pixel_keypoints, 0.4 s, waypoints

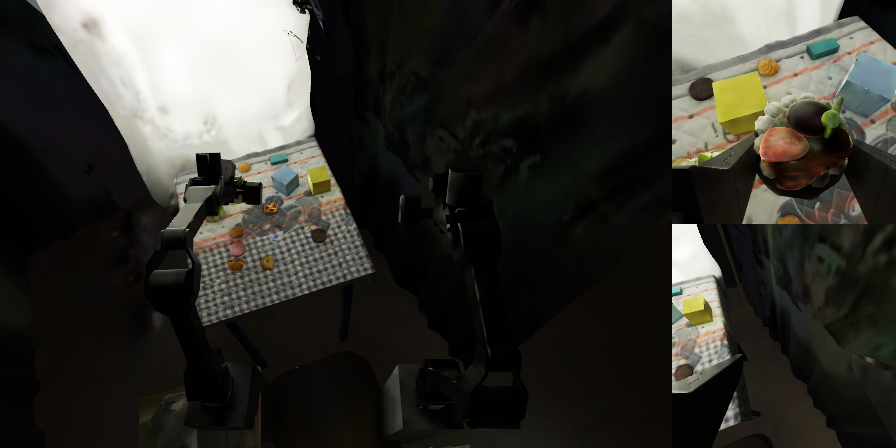R 227 -48 837, 1 -30 95, 100 1 0, 86. L -288 -102 1070, 7 -19 98, 99 9 -5, 50. Camera 954, 0 -54 -84

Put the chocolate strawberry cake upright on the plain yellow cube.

R615491500 L376430533399426531382426528
